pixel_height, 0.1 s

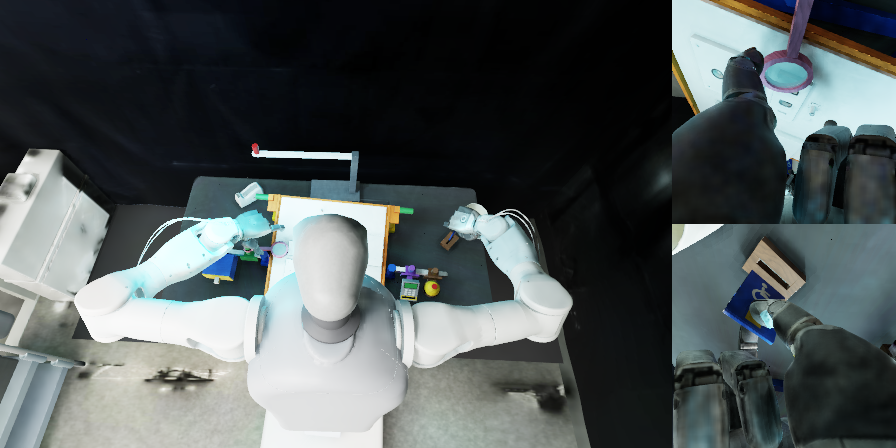R 442 1182 611, 18 94 31, 71 10 -70, 2, tips -39 -91 193, -39 -98 192, -24 -78 97, -3 -79 92, 16 -86 81. L -224 1116 540, 11 99 13, 61 -17 77, 87, tips -58 51 196, -58 154 196, -24 80 99, -4 81 93, 14 86 82. Camera 1281, 1 88 47, 100 -1 0

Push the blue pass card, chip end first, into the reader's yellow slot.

R453230103499502506498m500500500 L268239168497500495502t500500500i500499500
